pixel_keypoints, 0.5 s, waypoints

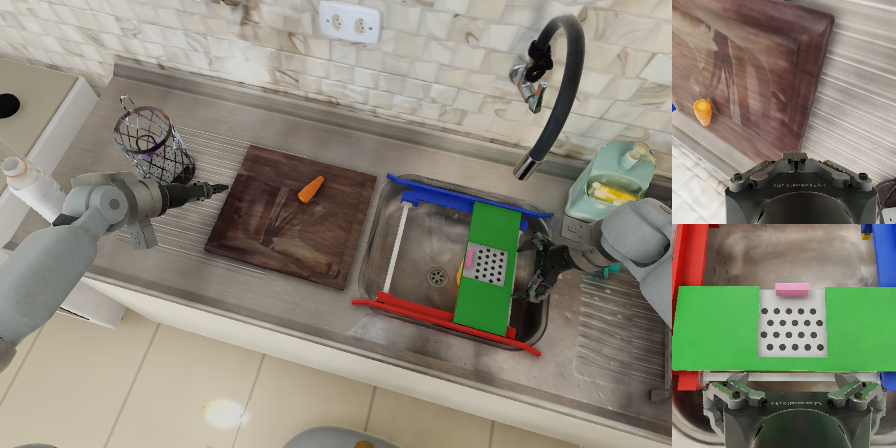R 379 106 944, -30 31 90, 28 -88 39, 102. L -248 -81 991, 53 -18 83, -83 9 55, 0. Camera 1025, 0 -41 -91

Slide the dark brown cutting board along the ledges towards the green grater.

R718554500673616498679534502 L343456504383446504389444504
